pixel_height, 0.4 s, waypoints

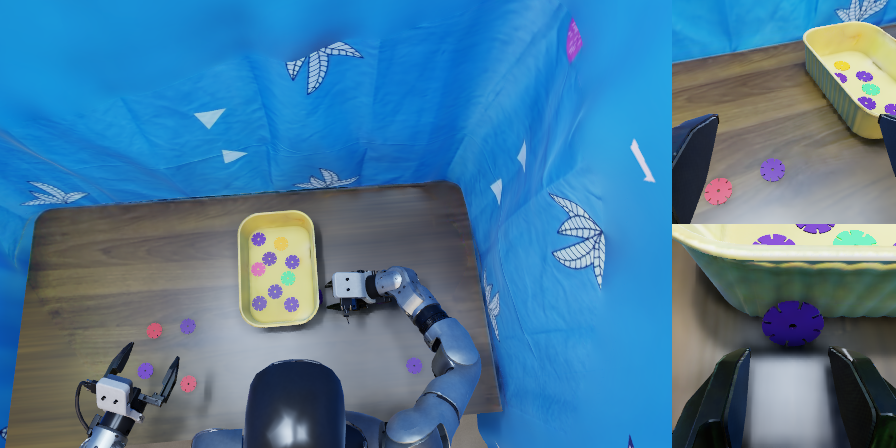R -27 1071 201, -80 60 -5, -6 0 100, 38. L -333 911 67, 29 27 92, 96 -2 -29, 82. Camera 1091, -1 95 32, 100 1 0

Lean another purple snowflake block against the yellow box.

R346312048511544532500 L153356180
